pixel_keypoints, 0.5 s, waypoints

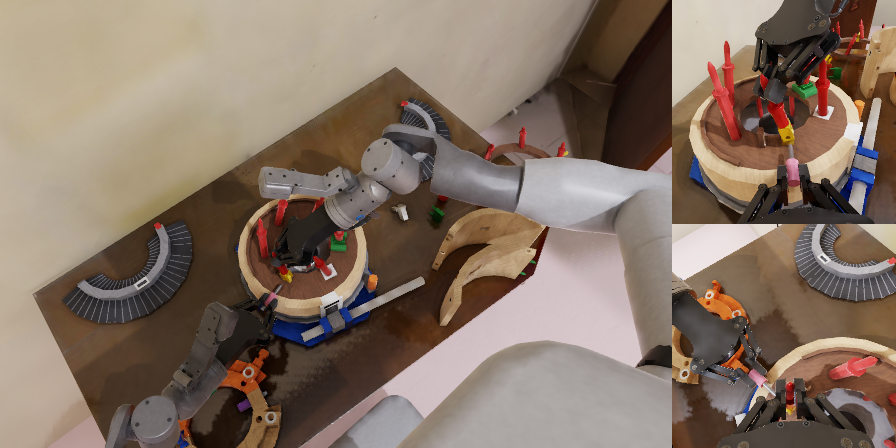R -100 57 802, -72 54 45, -19 -76 62, 8. L -115 134 826, 53 -58 62, 84 48 -27, 11. Camera 901, 0 -48 -88

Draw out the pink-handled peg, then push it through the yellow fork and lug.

R491493500442558503440544497 L389688505440614506430606502
